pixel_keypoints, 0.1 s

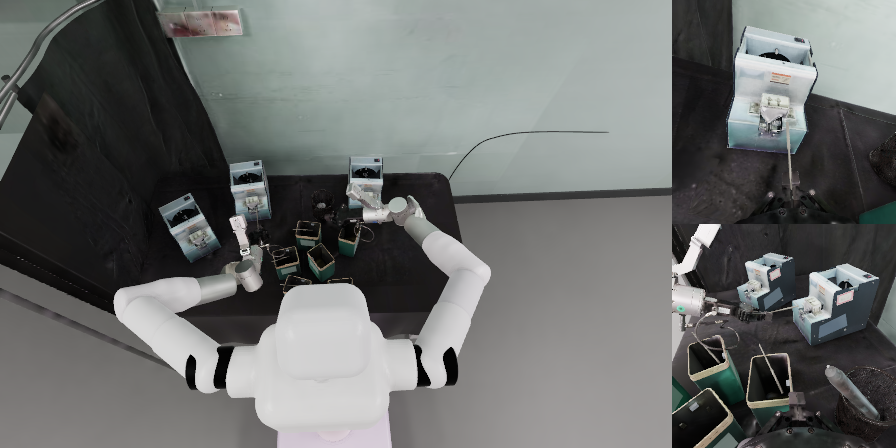R -27 -23 1333, -92 6 38, 16 -83 53, 0. L -275 15 1371, -6 -57 82, 96 -27 -12, 1. Camera 1319, 1 -48 -88

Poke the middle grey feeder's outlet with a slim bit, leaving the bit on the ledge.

R523488502490495502491488502 L418538509423505508421507507
